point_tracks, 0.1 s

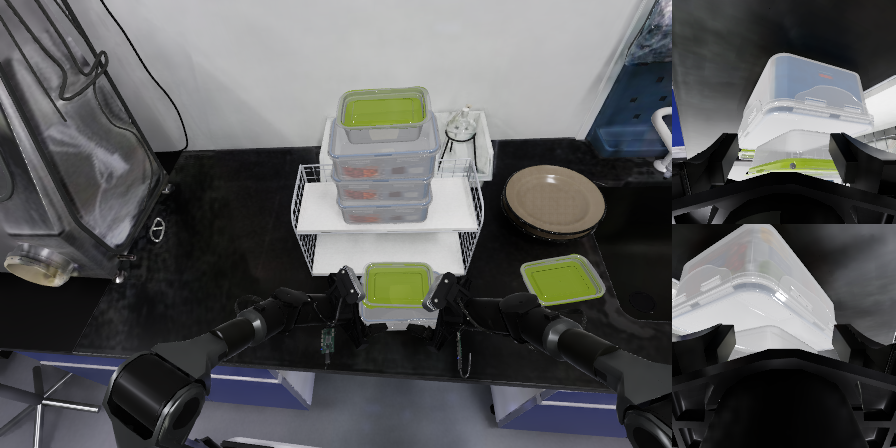R 190 184 752, -52 15 84, -55 70 -46, 86. L 75 183 765, 78 13 61, -36 -71 61, 85. Camera 813, -13 -60 -79
0: (472.0, 313.6, 0.651)
1: (435.0, 290.4, 0.777)
2: (413.7, 330.6, 0.728)
10: (326.4, 309.2, 0.692)
11: (360.8, 288.3, 0.797)
12: (381.0, 329.6, 0.733)

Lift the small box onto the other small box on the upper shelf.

0: (471.8, 313.6, 0.649)
1: (434.5, 290.1, 0.774)
2: (413.6, 330.9, 0.726)
10: (327.0, 310.0, 0.692)
11: (360.8, 288.9, 0.798)
12: (381.2, 330.5, 0.734)
